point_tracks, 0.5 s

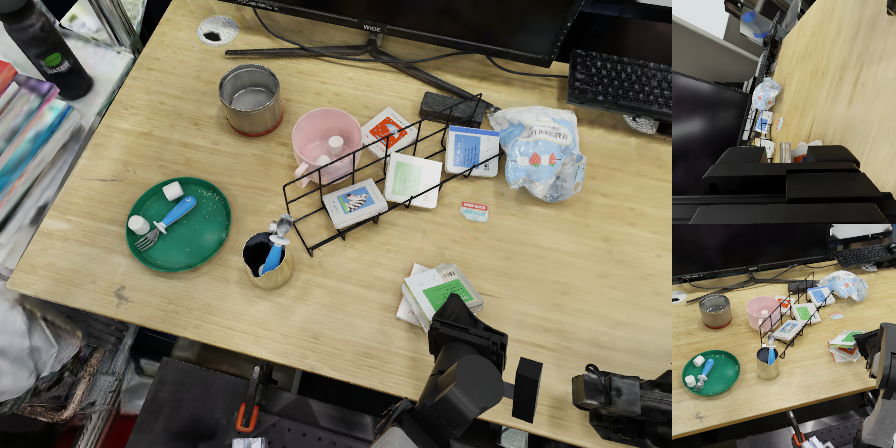R 177 120 687, 50 -57 65, 17 80 57, 12. Camera 753, 0 -41 -91
0: (423.2, 363.7, 0.609)
1: (452.4, 295.2, 0.678)
2: (452.9, 310.3, 0.696)

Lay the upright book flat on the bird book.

0: (421.4, 363.8, 0.616)
1: (447.9, 295.9, 0.688)
2: (448.2, 308.5, 0.704)
